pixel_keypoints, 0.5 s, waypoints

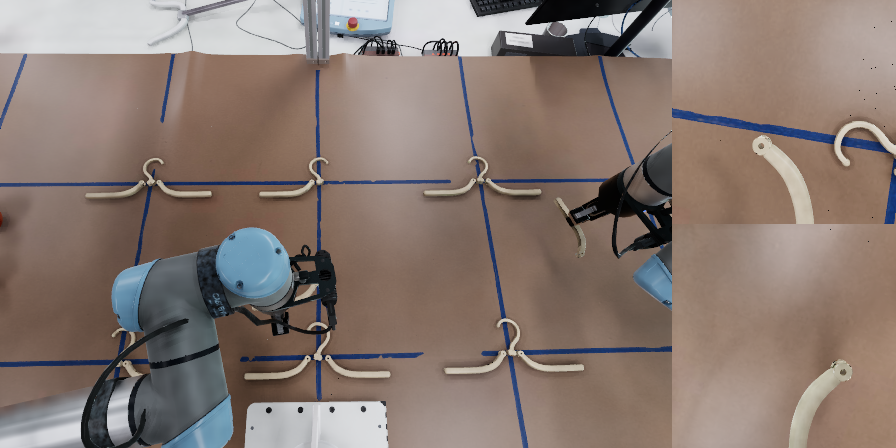R 500 -10 767, -4 31 95, -93 33 -15, 11. L -103 149 695, -3 35 93, 17 92 -34, 11. Camera 798, 2 -36 -93

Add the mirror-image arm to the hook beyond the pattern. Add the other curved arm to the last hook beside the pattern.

R728412414695453425685455429 L338632351366655379366637375
